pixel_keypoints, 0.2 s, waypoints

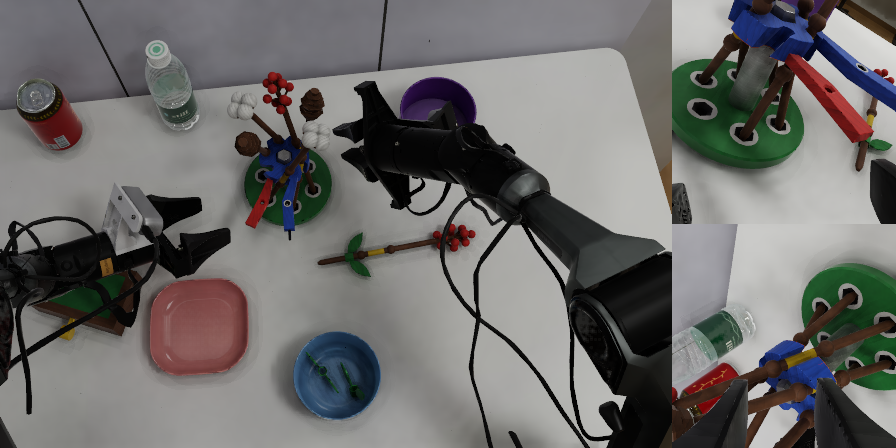R 17 -106 966, -60 -17 78, 30 85 42, 30. L -175 -4 1013, 84 -30 46, 55 49 -68, 85. Camera 1018, 0 -35 -94

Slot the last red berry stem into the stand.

R571405524503382526517438521 L286537500389525498355467502
